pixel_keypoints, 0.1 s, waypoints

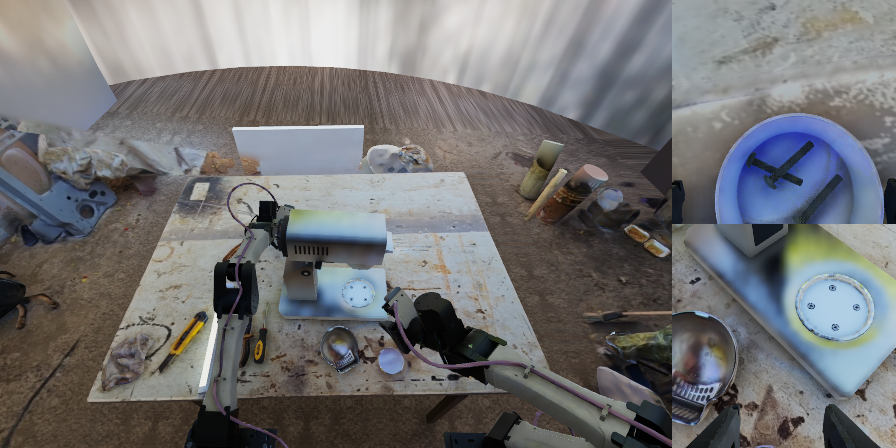R 132 241 779, -54 2 84, 71 -54 46, 36. L -183 25 1181, 26 1 97, 93 26 -25, 88. Camera 924, -1 -66 -75

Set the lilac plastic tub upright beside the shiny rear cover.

R589662500544655498560630503 L440511506468516505440504506
